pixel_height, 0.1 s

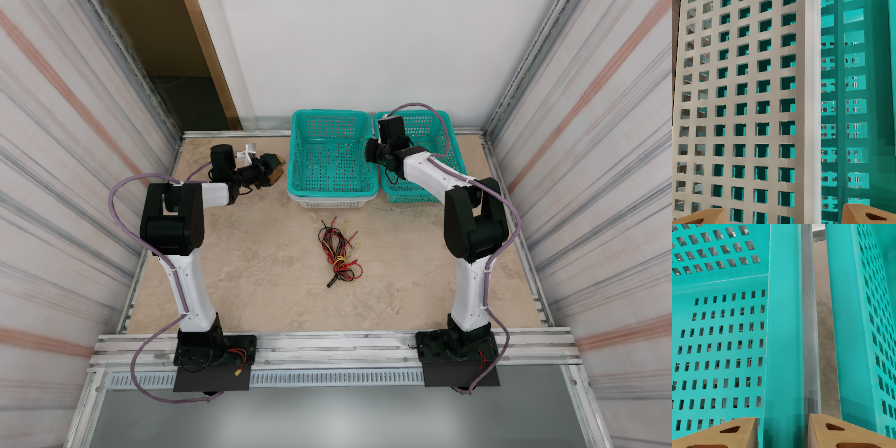R 114 718 671, -21 64 74, 96 29 1, 14. L -174 746 629, 79 28 54, 31 -95 4, 36. Camera 851, 0 87 49, 100 1 0

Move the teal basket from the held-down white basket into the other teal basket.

R374150135500499500486 L284167104500500500494
